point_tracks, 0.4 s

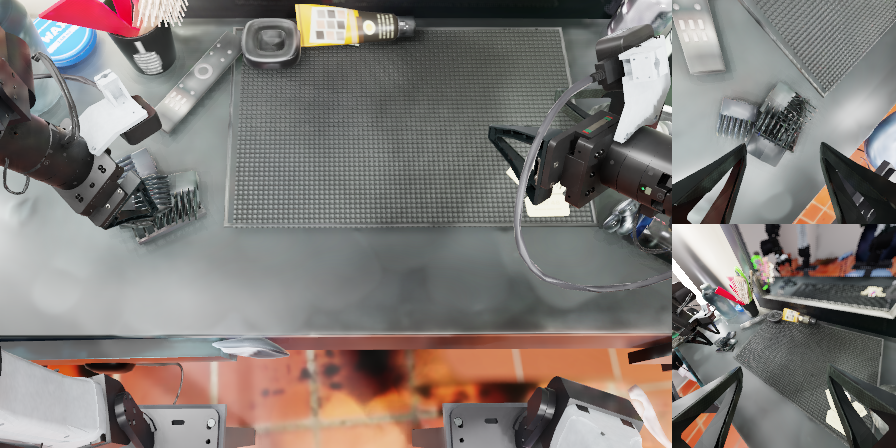R 187 -100 540, -60 -48 64, 80 -44 41, 91. L -248 -42 686, 34 24 91, 70 57 -42, 79. Camera 701, 1 -34 -94
0: (658.3, 171.2, 0.463)
1: (495.2, 140.2, 0.517)
2: (572.9, 96.4, 0.563)
10: (47.6, 153.5, 0.577)
11: (151.6, 212.3, 0.665)
12: (105.8, 166.9, 0.706)

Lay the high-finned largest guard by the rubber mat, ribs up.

0: (606.6, 192.2, 0.514)
1: (458.7, 171.2, 0.529)
2: (508.0, 106.8, 0.582)
10: (33.9, 129.9, 0.584)
11: (133.9, 204.8, 0.661)
12: (115.9, 144.5, 0.709)
